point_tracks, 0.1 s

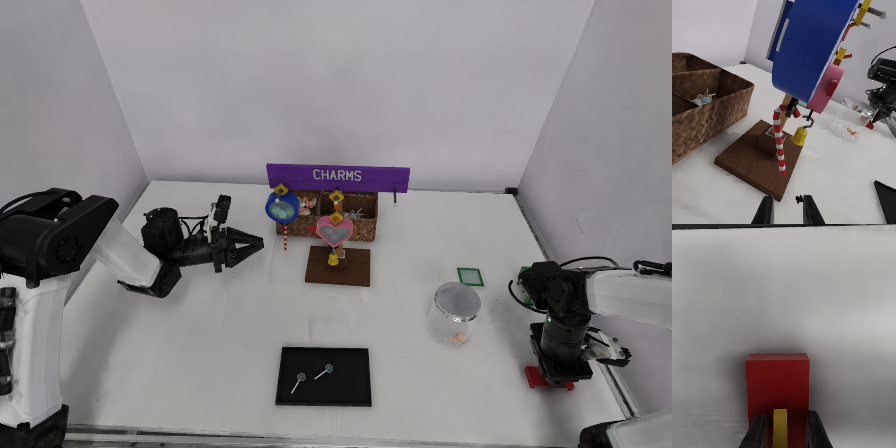R 397 273 697, 23 74 63, -6 66 -75, 21. L -168 41 810, 97 -12 23, 26 36 -90, 16. Camera 691, 2 -74 -67
0: (562.2, 337.0, 0.622)
1: (548.9, 362.9, 0.713)
2: (557.1, 384.3, 0.682)
10: (197.7, 250.8, 0.782)
11: (257.6, 246.5, 0.793)
12: (256.4, 239.7, 0.826)

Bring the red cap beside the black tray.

0: (562.7, 337.2, 0.621)
1: (549.6, 362.8, 0.712)
2: (557.7, 383.9, 0.682)
10: (197.7, 250.7, 0.782)
11: (257.6, 246.4, 0.793)
12: (256.4, 239.6, 0.826)
